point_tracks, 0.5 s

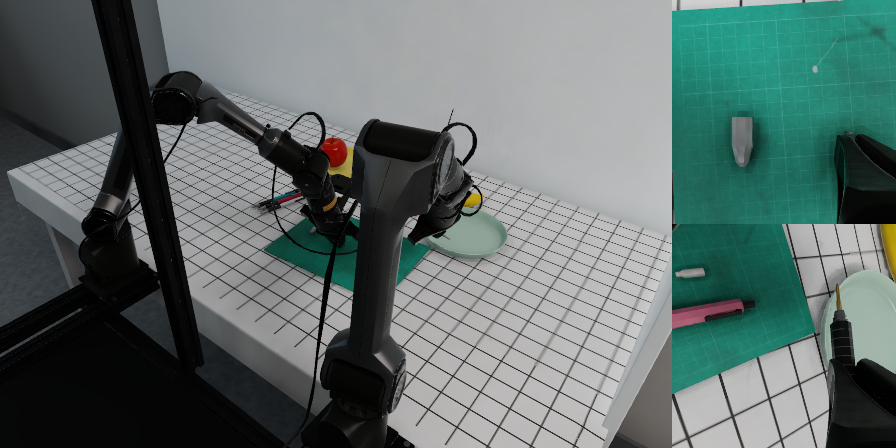R 193 9 1002, 5 35 94, 75 -63 19, 13. L 6 35 1094, 25 57 78, 79 35 -51, 4. Camera 668, 1 -83 -56
0: (443.2, 205.0, 0.889)
1: (428.1, 233.6, 0.999)
2: (440.1, 223.0, 1.005)
10: (324.0, 207.1, 1.000)
11: (343.5, 242.4, 1.088)
12: (334.5, 238.2, 1.100)

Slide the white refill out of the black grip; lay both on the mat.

0: (439.8, 205.0, 0.889)
1: (427.2, 231.5, 1.000)
2: (434.4, 225.0, 1.004)
10: (323.5, 203.3, 0.995)
11: (345.9, 240.4, 1.079)
12: (331.9, 233.8, 1.099)
